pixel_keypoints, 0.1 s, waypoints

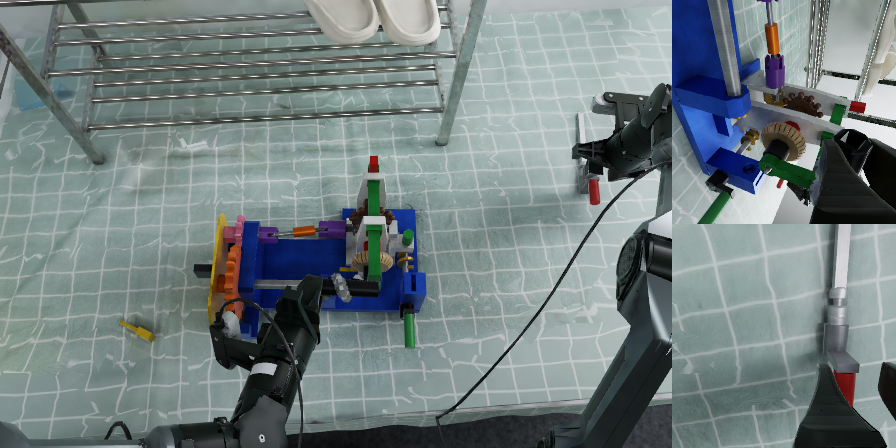R 445 -87 954, 1 29 96, 99 11 -5, 35. L -32 87 734, 27 -63 73, 2 -75 -66, 21. Camera 899, -1 -43 -90

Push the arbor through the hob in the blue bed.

R797377500745421500781426500 L465731554493618561494632540
